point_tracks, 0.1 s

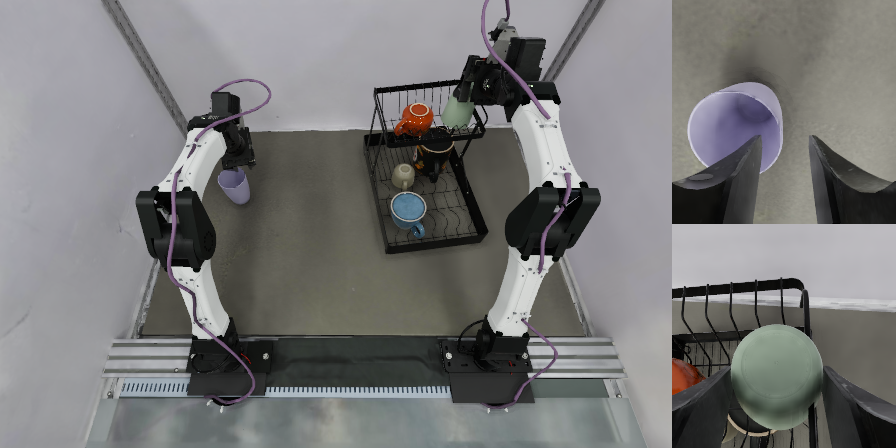R 339 -337 839, -14 -53 84, 99 -3 15, 60. L -263 -168 927, -10 -3 99, 98 -17 10, 32. Camera 859, -3 -49 -87
0: (494.1, 102.4, 0.739)
1: (454.0, 91.6, 0.833)
2: (482.9, 92.5, 0.845)
10: (233.9, 157.2, 0.807)
11: (252.0, 163.0, 0.929)
12: (233.3, 165.8, 0.924)

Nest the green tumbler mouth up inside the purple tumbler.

0: (499.8, 91.6, 0.710)
1: (460.6, 78.6, 0.801)
2: (485.8, 79.1, 0.810)
10: (242.2, 157.4, 0.772)
11: (263.8, 155.2, 0.889)
12: (245.3, 161.4, 0.892)
